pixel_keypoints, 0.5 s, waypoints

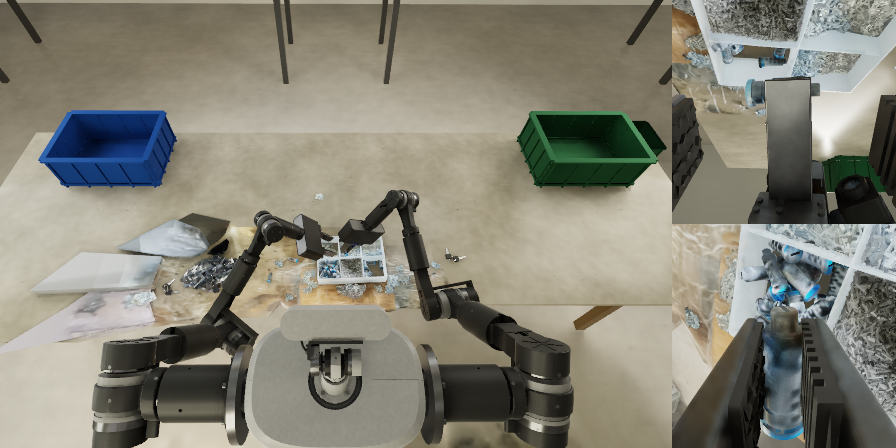R 32 90 1332, -52 59 62, 80 9 59, 11. L -20 76 1294, 69 31 65, -17 -81 56, 57. Camera 1275, 1 -57 -82

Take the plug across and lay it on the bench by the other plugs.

R526509499503536501507538496 L470519505494522503497546507
